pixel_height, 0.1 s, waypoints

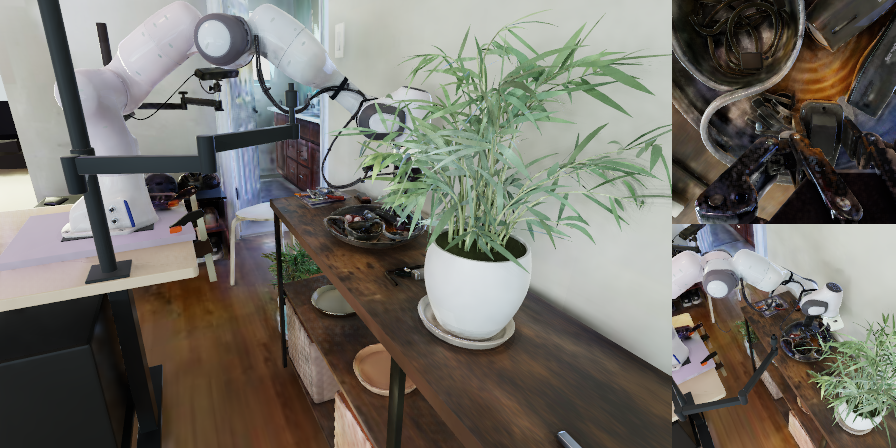R 181 374 981, -3 100 0, 46 1 89, 36. Camera 423, 0 36 93, 100 0 0

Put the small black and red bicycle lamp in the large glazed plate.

R405231026500499497464
